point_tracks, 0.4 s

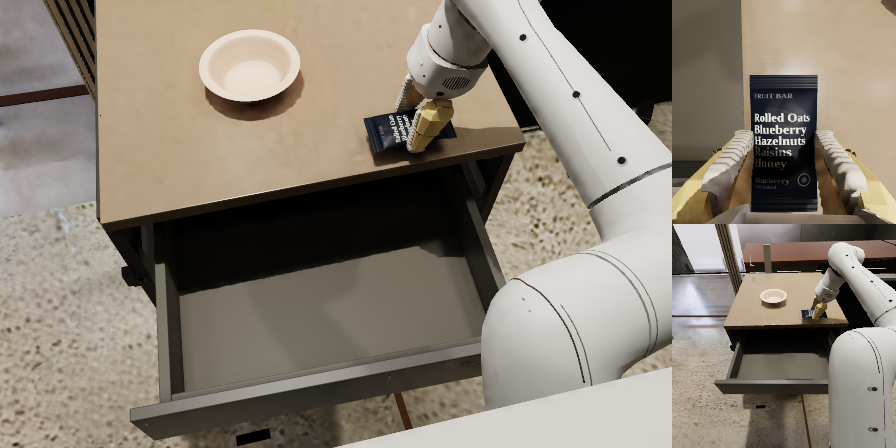R 105 -144 851, -29 50 82, -21 -87 45, 56. Camera 688, 0 -52 -85
0: (443.8, 66.8, 0.753)
1: (414.6, 146.5, 0.834)
2: (400.8, 105.6, 0.868)

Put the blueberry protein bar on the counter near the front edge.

0: (442.0, 60.9, 0.763)
1: (409.7, 129.0, 0.854)
2: (403.3, 110.2, 0.870)
